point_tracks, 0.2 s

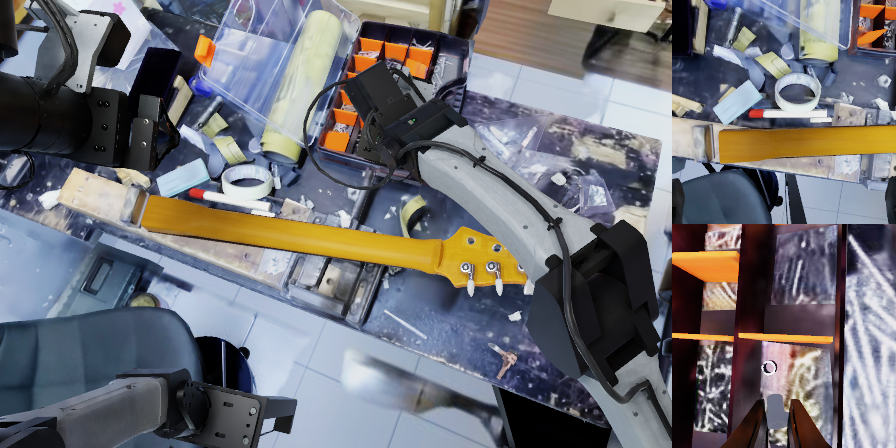R 88 -132 769, 2 -17 99, 97 25 2, 13. L -220 -99 498, 20 -10 98, 97 18 -18, 98. Camera 721, -10 -35 -93
0: (398.1, 143.2, 0.651)
1: (380.6, 140.5, 0.769)
2: (399.9, 145.7, 0.769)
10: (33.4, 116.1, 0.381)
11: (177.9, 138.4, 0.487)
12: (78.0, 122.6, 0.508)

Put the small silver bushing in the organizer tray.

0: (398.1, 143.2, 0.651)
1: (381.9, 140.8, 0.769)
2: (398.8, 145.3, 0.769)
10: (33.4, 116.1, 0.381)
11: (176.5, 138.2, 0.487)
12: (79.5, 122.9, 0.508)
